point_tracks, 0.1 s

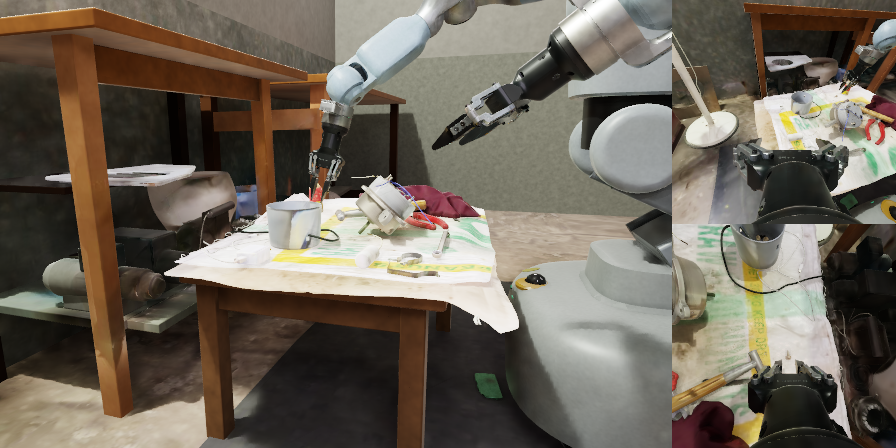R -49 -69 1191, -25 96 8, -92 -26 29, 26. L 153 -107 634, -66 49 57, 55 -20 81, 104. Camera 230, -1 -98 -20
0: (328.7, 152.6, 1.181)
1: (325.2, 199.8, 1.185)
2: (309.3, 195.5, 1.198)
10: (523.3, 89.7, 0.565)
11: (461.0, 143.9, 0.684)
12: (428.9, 149.8, 0.584)

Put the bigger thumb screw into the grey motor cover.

0: (328.7, 153.6, 1.186)
1: (325.3, 200.6, 1.189)
2: (309.4, 196.2, 1.203)
